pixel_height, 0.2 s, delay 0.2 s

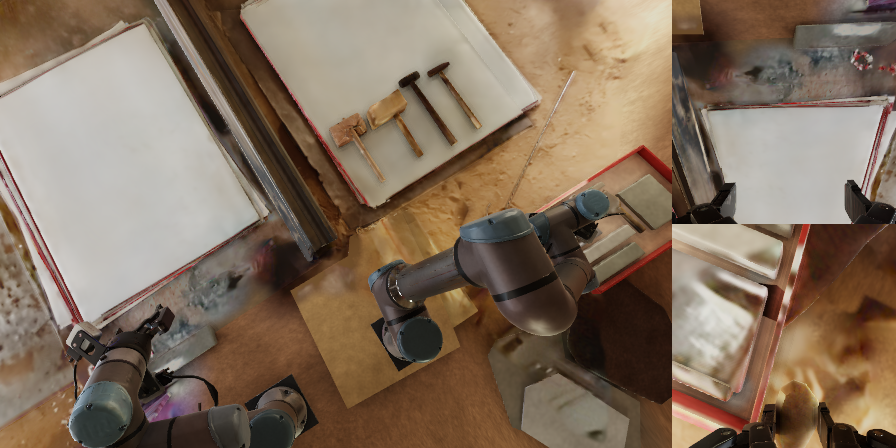R 653 1304 209, 6 100 -8, -59 -3 -80, 36. L -407 890 -40, -25 88 41, -86 -1 -52, 87. Camera 1408, 0 98 18, 100 0 0

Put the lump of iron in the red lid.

R558231092502507502464 L141320518500500500501
